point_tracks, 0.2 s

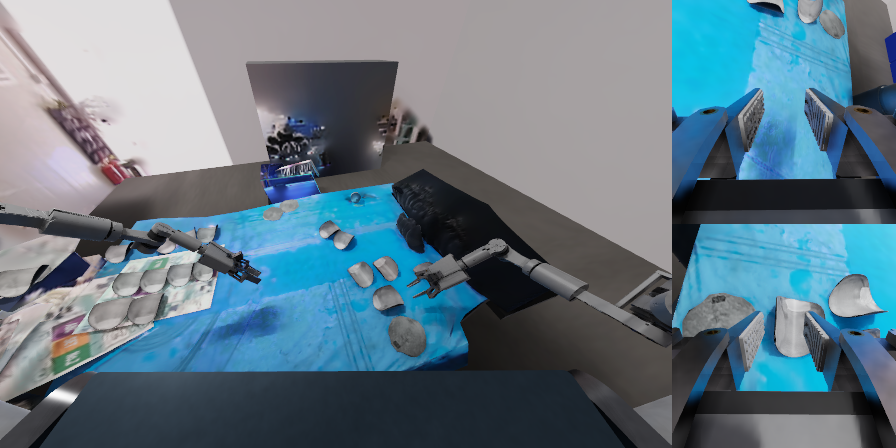R 314 268 759, -65 61 46, -29 -75 59, 37. L -304 201 718, 67 57 47, 35 31 -88, 37. Base. Camera 869, 0 -73 -68
0: (440.7, 276.2, 0.704)
1: (417.7, 297.5, 0.742)
2: (410.1, 283.8, 0.776)
10: (226.6, 261.6, 0.661)
11: (256.1, 281.0, 0.692)
12: (256.5, 272.6, 0.743)
base: (0.000, 0.000, 0.000)

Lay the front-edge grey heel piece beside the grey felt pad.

0: (442.8, 274.5, 0.697)
1: (419.6, 296.2, 0.735)
2: (411.7, 282.2, 0.769)
10: (226.6, 261.6, 0.661)
11: (256.1, 281.0, 0.692)
12: (256.5, 272.4, 0.744)
